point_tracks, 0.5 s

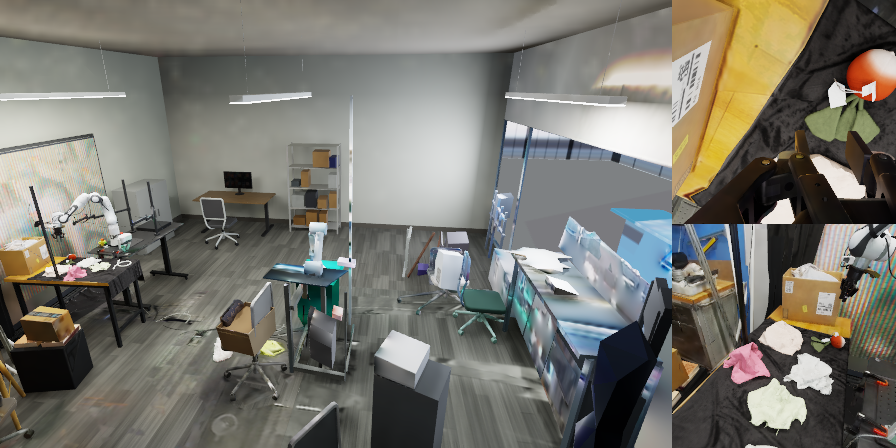R -3294 200 4435, -1 99 16, 90 -6 44, 33. Camera 1968, 0 -94 -34
0: (58.1, 230.9, 4.415)
1: (56.4, 241.0, 4.423)
2: (61.9, 240.6, 4.446)

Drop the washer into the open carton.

0: (74.3, 236.5, 4.530)
1: (73.3, 246.1, 4.550)
2: (78.5, 245.3, 4.583)
